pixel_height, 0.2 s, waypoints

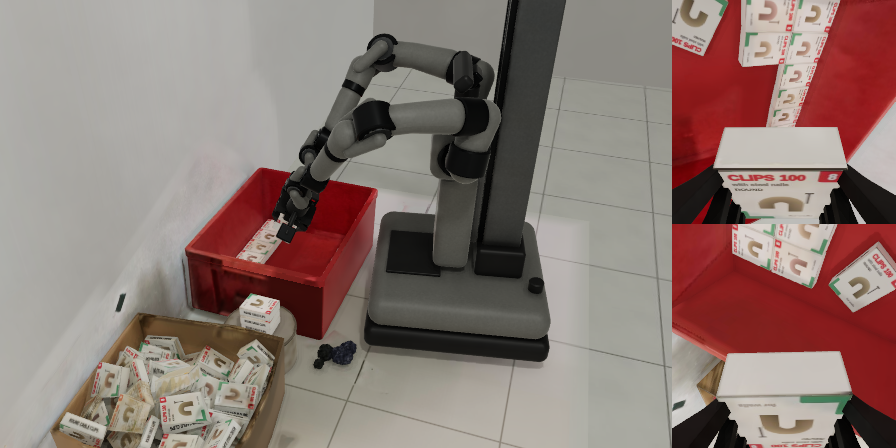R -134 1072 1609, -47 85 -24, 88 45 -13, 56. L -139 1072 1568, -36 84 40, -89 -44 12, 56. Camera 1354, 0 56 83, 100 0 0

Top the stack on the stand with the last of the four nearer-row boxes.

R290216281499499500488 L286224283500500500488
